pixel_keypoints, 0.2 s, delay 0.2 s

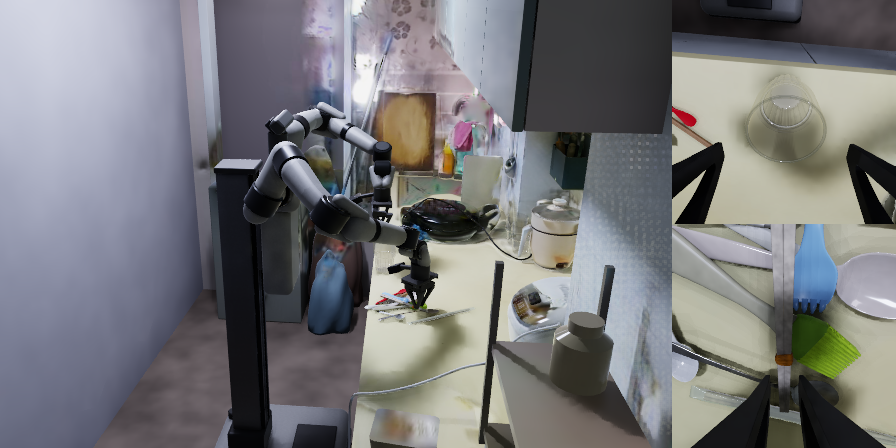R 248 239 1829, 1 94 34, 70 -25 67, 20. L 154 3 2077, 0 94 34, 3 -34 94, 89. Base. Camera 882, 0 -94 -34

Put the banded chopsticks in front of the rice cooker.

R584567501579624503586620499 L546451500 B500500500
